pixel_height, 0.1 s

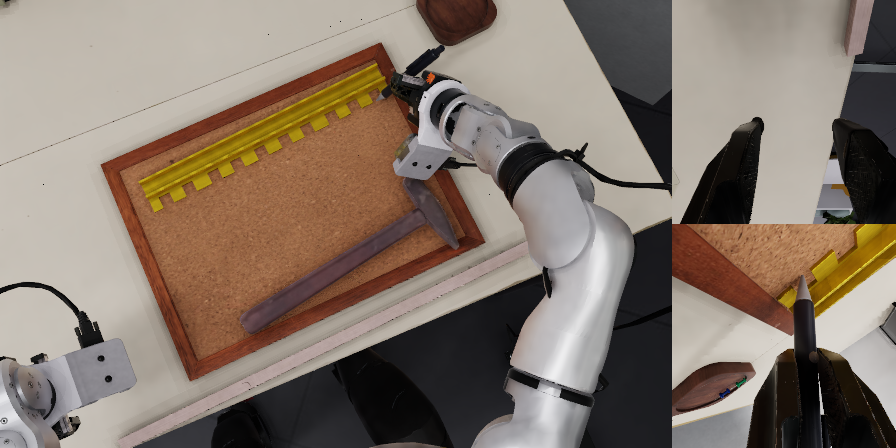R 81 786 346, -40 70 59, -87 -50 0, 12. L -285 734 -33, -7 100 -5, 42 -2 -91, 40. Camera 850, 0 98 21, 100 0 0

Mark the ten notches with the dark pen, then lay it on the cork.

R400086061498500499488 L062403116500500500501
